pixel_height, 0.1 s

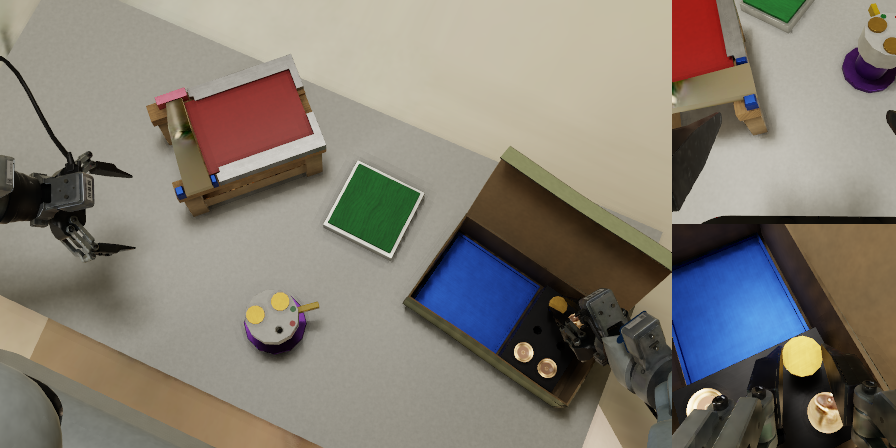R 334 1272 193, -33 79 52, 84 0 54, 27. L -279 1146 303, 71 70 7, 10 0 -99, 101. Camera 1380, 0 97 24, 100 0 0

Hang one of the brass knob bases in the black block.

R560305106500500500473 L133212235500500500501
